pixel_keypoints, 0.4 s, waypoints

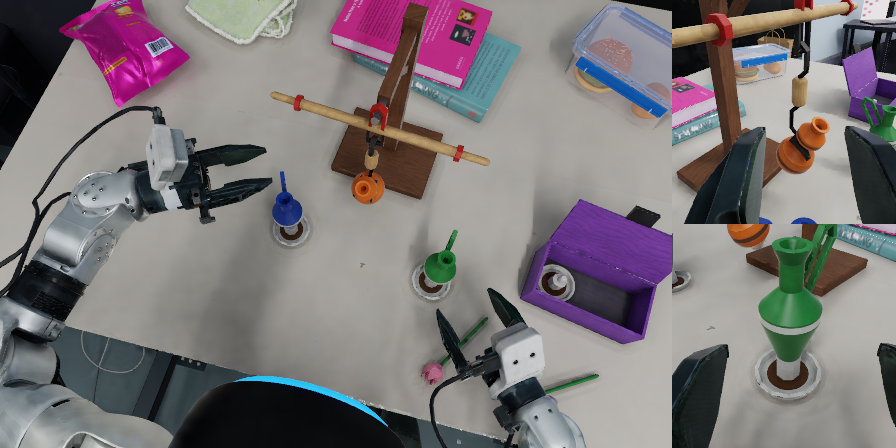R 165 104 612, -39 -77 51, 92 -36 16, 65. L -87 -65 555, 97 -23 8, 25 90 -35, 34. Camera 693, 0 -37 -93

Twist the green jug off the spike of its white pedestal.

R651686563571586556630547556 L320451500
